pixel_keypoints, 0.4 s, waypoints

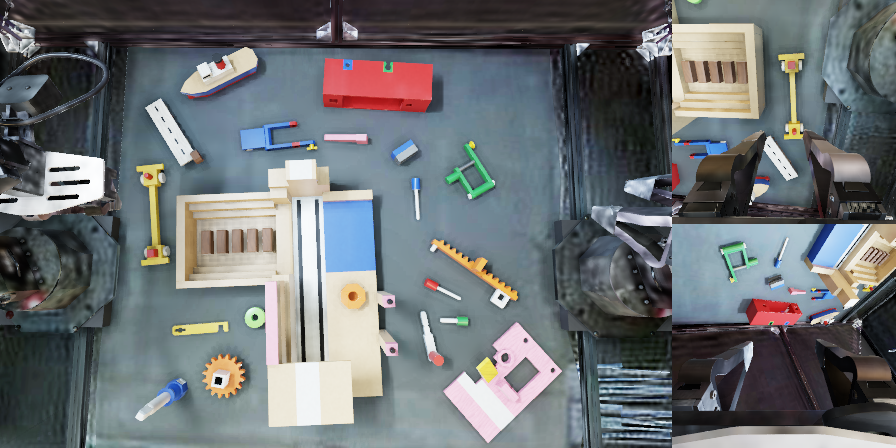R 304 -23 406, -56 -35 75, -81 40 -42, 61. L -312 -26 515, 6 10 99, -100 6 6, 35. Camera 699, 0 -12 -99

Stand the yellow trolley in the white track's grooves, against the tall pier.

R906535488811444490773488489 L265468799294489734324483740
